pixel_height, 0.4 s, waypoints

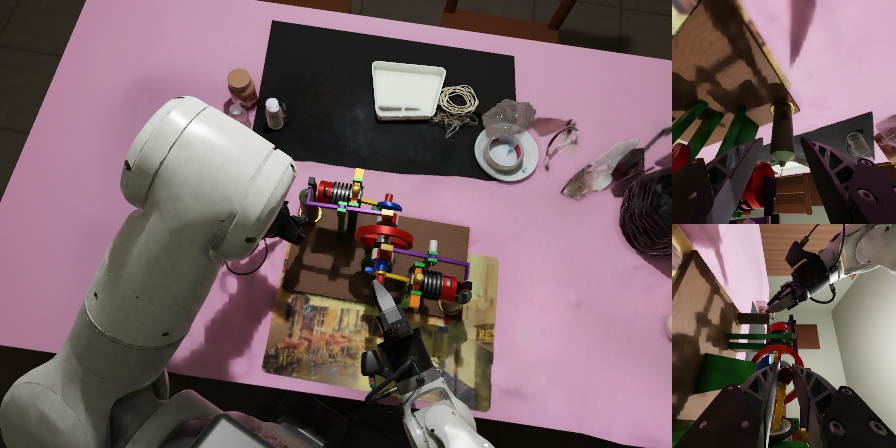R 79 804 158, -38 0 93, 0 -100 0, 14. L -83 840 320, 35 83 44, -77 0 64, 46. Camera 960, 0 95 33, 100 0 0

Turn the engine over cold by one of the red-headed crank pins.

R385288149500500499486 L294210119500500500501
